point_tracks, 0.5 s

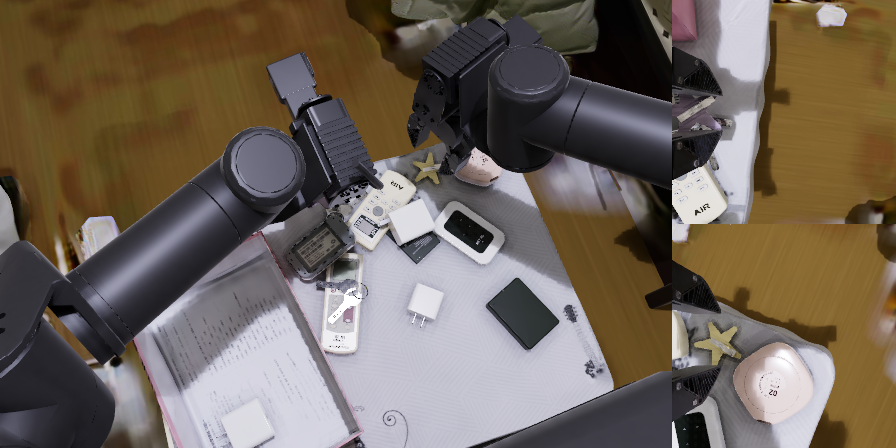R 145 -99 927, 0 30 95, 65 73 -23, 49. L -23 -48 881, -8 11 99, 91 -40 12, 33. Camera 905, 0 -30 -95
0: (451.2, 117.4, 0.813)
1: (420.5, 139.0, 0.935)
2: (453.0, 172.5, 0.919)
10: (324.9, 171.6, 0.762)
11: (336.7, 181.1, 0.884)
12: (301.1, 196.3, 0.877)

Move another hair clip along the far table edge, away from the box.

0: (451.2, 117.6, 0.813)
1: (420.5, 139.1, 0.935)
2: (453.0, 172.6, 0.920)
10: (292.4, 176.8, 0.790)
11: (305.2, 189.4, 0.910)
12: (282.5, 194.8, 0.908)
